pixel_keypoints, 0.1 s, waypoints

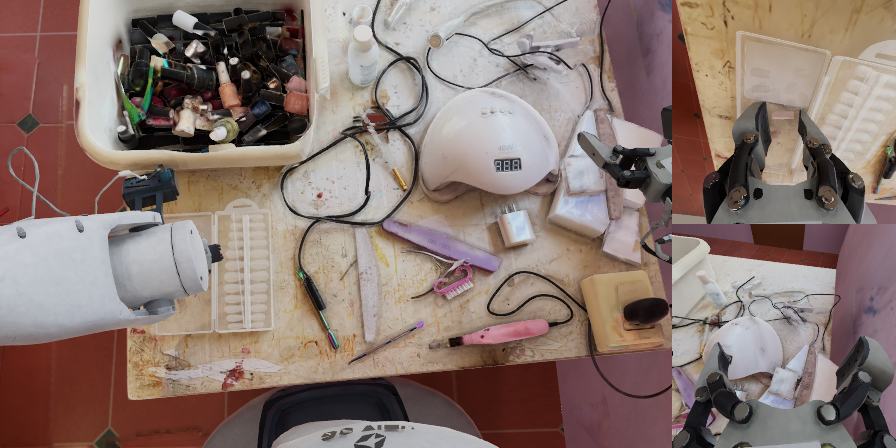R 348 -130 723, -32 -79 51, 94 -32 10, 126. L -203 50 856, -7 2 100, 96 -25 7, 31. Camera 853, 0 -26 -96

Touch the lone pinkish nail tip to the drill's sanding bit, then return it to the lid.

L342557500374546500342558500
